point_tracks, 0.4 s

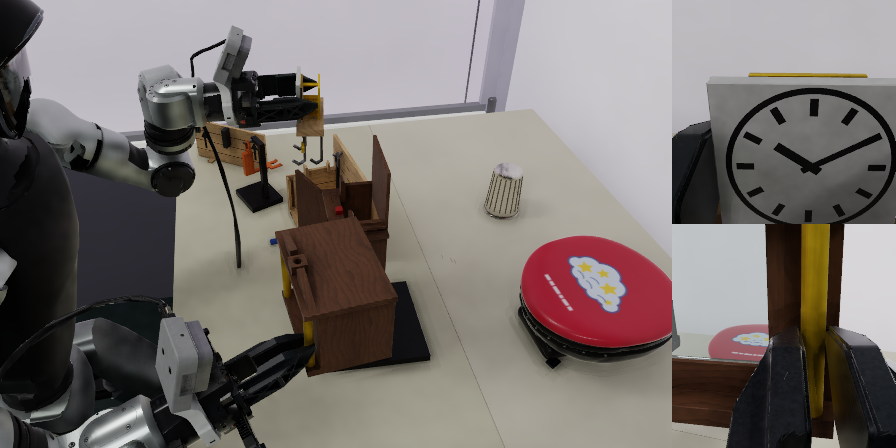R -31 107 524, 86 -47 19, 45 56 -70, 8. L -35 -162 759, 100 -7 -1, 3 63 -77, 54. Camera 679, -1 -78 -63
0: (173.8, 420.6, 0.501)
1: (294.0, 336.4, 0.533)
2: (307.5, 359.3, 0.514)
10: (213.4, 102.2, 0.761)
11: (308.4, 109.3, 0.730)
12: (308.4, 81.8, 0.788)

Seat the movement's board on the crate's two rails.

0: (174.3, 421.5, 0.499)
1: (296.8, 339.8, 0.527)
2: (306.3, 356.0, 0.513)
10: (214.9, 91.9, 0.810)
11: (304.6, 86.5, 0.802)
12: (302.9, 75.9, 0.828)
